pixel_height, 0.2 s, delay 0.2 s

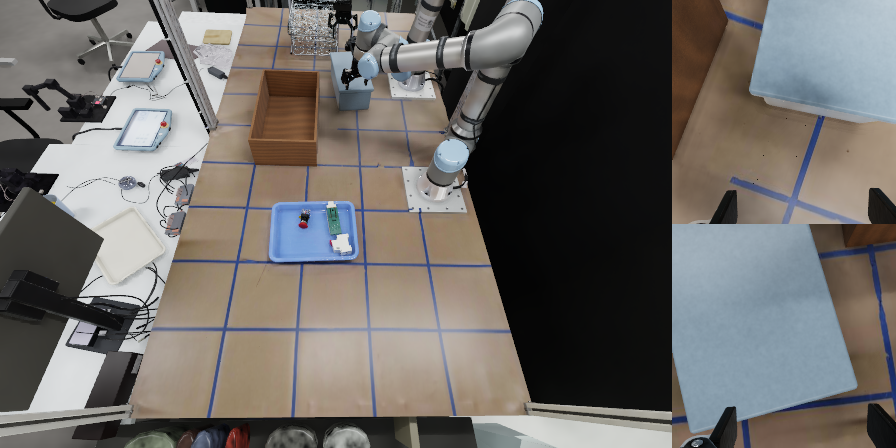R 65 803 1585, 0 97 -24, -99 3 11, 88. L 124 806 1192, -5 97 23, 94 -3 34, 88. Camera 999, 4 86 50, 100 -4 0

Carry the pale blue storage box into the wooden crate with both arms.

R344040181498486502500 L357086179502512502500
